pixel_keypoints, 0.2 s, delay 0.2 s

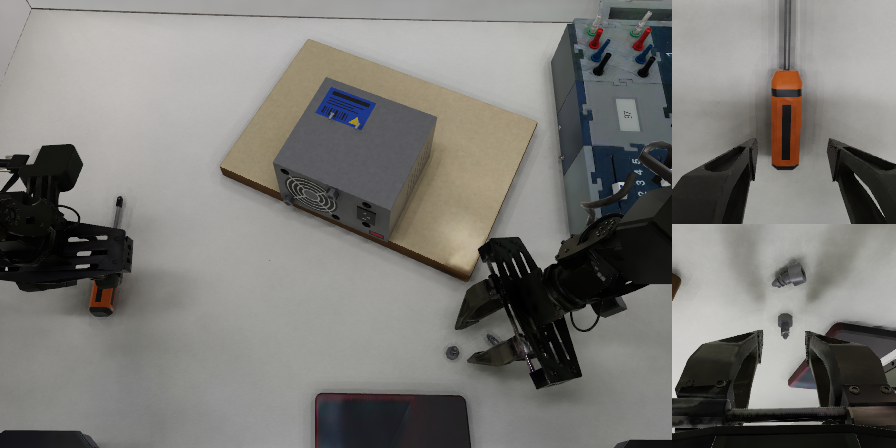R 152 126 635, -45 50 74, 25 86 -44, 32. L -285 60 671, 4 31 95, 100 -2 -3, 49. Camera 677, -4 -44 -89

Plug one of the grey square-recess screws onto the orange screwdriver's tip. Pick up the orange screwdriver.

R715603500630640499644702502 L203543504288585502226587502
